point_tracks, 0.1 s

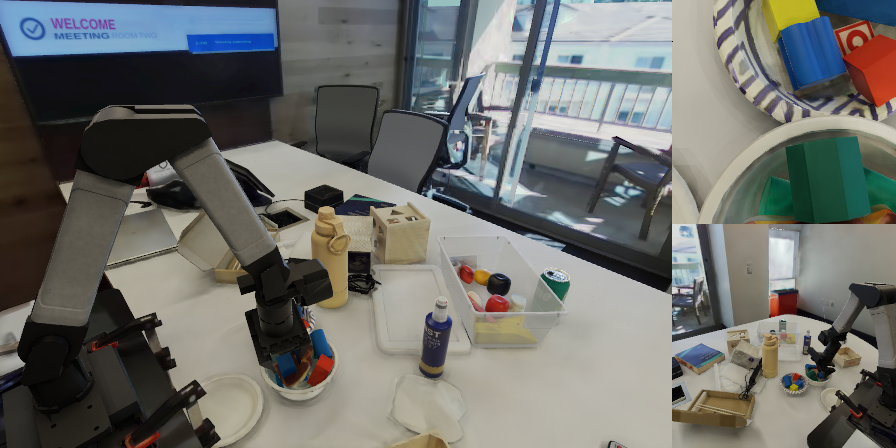R -95 268 699, -7 65 76, 92 -26 31, 45. Camera 633, -1 -89 -46
0: (283.6, 338.4, 0.609)
1: (269.2, 371.1, 0.689)
2: (302.1, 358.3, 0.709)

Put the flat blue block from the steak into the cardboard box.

0: (283.8, 338.4, 0.609)
1: (271.1, 370.2, 0.691)
2: (301.6, 358.2, 0.709)
